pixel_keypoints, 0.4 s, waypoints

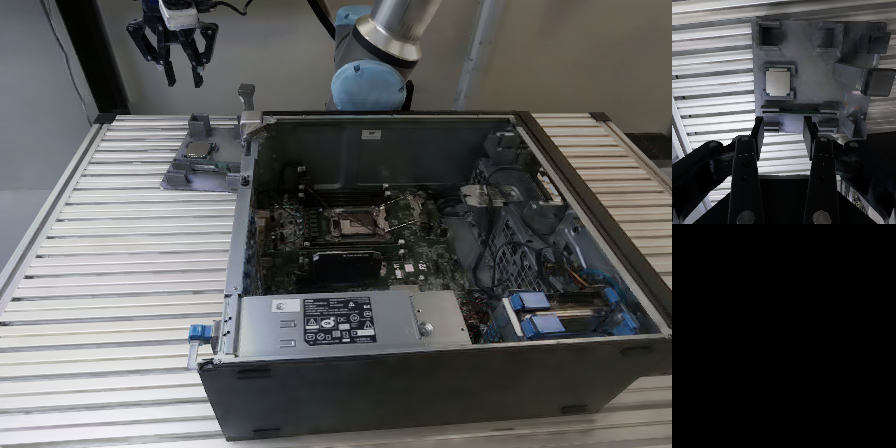R -258 -247 715, -4 71 70, 100 4 2, 41. Camera 507, 4 -71 -70

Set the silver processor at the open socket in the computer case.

R344267630335356616379358615
